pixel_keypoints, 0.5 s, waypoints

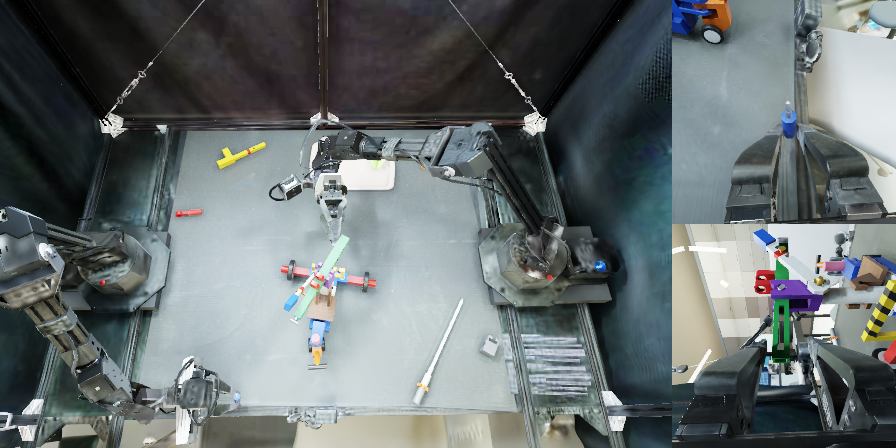R -1 26 861, 3 91 -40, -1 41 91, 36. L -206 356 855, 77 26 59, 7 88 -48, 12. Camera 974, 2 -41 -91

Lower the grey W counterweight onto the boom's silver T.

R514429481516501484514516493 L345758483400767501400753496
